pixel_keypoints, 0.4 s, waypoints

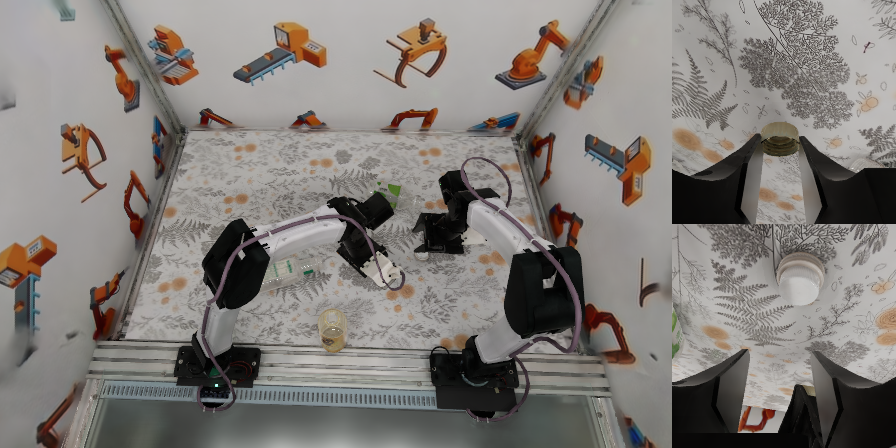R 220 43 966, -14 36 92, 0 93 -37, 52. L 60 84 965, 28 51 81, -73 67 -17, 29. Camera 942, -1 -49 -87

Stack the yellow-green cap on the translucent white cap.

R598507459559483433561529467 L485502482519537456523514456
